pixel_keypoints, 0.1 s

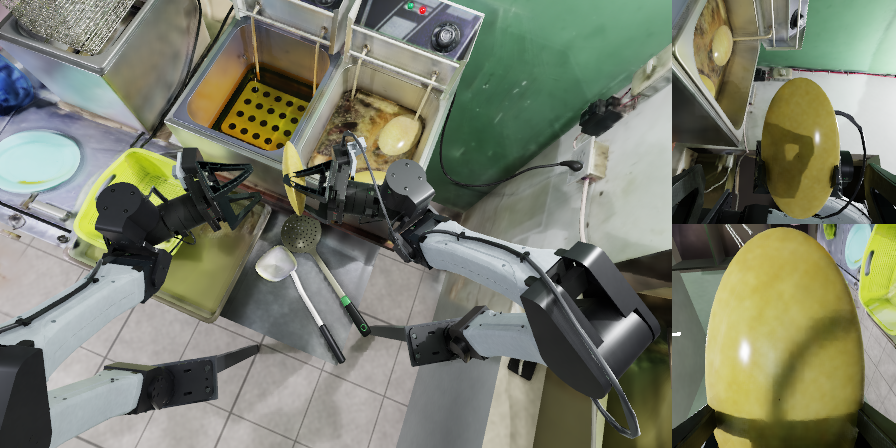R -70 -60 564, -99 -16 4, -2 35 94, 65. L -150 -67 575, 87 -43 25, 8 -37 -92, 95. Camera 926, 6 -29 -96

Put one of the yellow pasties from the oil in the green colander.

R529462498457428500460456485 L343484479405411461418457480
